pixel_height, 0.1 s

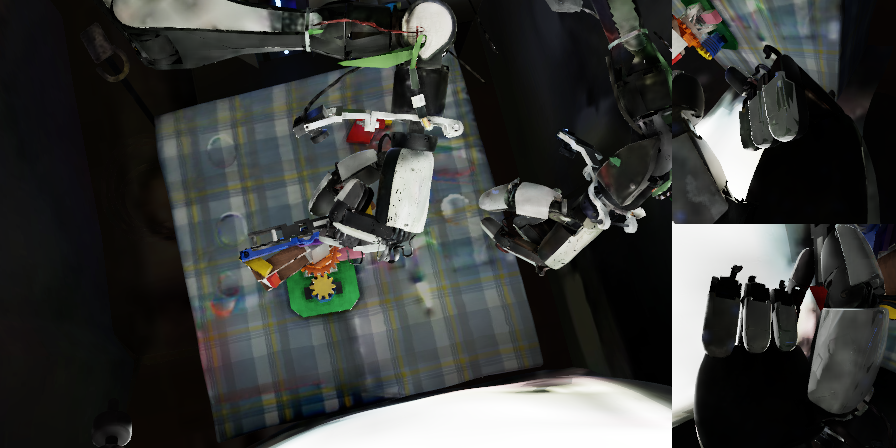R -14 828 170, -46 87 -17, -25 6 97, 11, tips 39 92 69, 40 54 75, 22 77 8, 37 76 -6, 51 75 -20. L 204 958 206, -98 10 -16, 17 86 -49, 23, tips 45 -94 67, 42 -43 69, 27 -70 9, 41 -69 -5, 55 -66 -17. Camera 1104, 0 98 20, 100 0 0

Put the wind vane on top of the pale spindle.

R323221276500500500489t500500500i500500500 L489215145500500500506t500501500i500499500
